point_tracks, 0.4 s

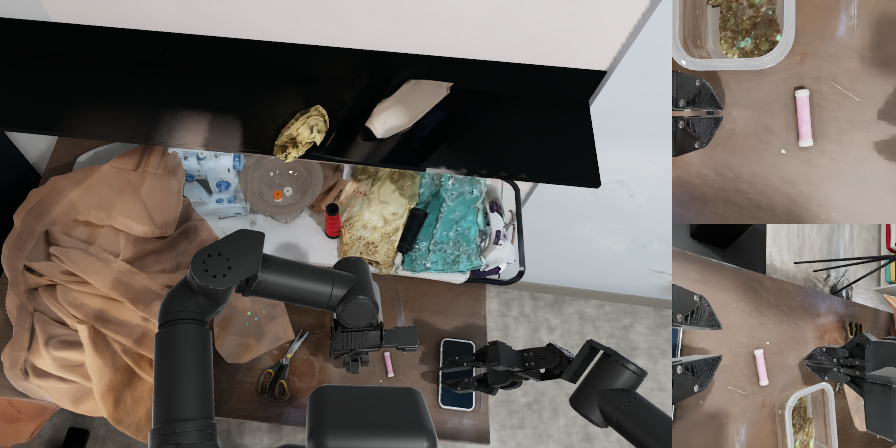R 240 322 1174, -72 30 62, 3 -89 46, 24. L 35 314 1237, -2 46 89, 8 89 -45, 7. Camera 1281, 2 -46 -89
0: (498.0, 366.0, 1.099)
1: (448.1, 384.0, 1.164)
2: (446.8, 363.2, 1.184)
10: (353.8, 348.8, 1.131)
11: (351.8, 368.1, 1.231)
12: (350.7, 356.3, 1.244)

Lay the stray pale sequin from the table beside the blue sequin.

0: (498.1, 366.0, 1.099)
1: (448.1, 384.1, 1.163)
2: (446.9, 363.1, 1.184)
10: (331.7, 338.0, 1.137)
11: (331.5, 356.9, 1.239)
12: (330.8, 348.1, 1.249)
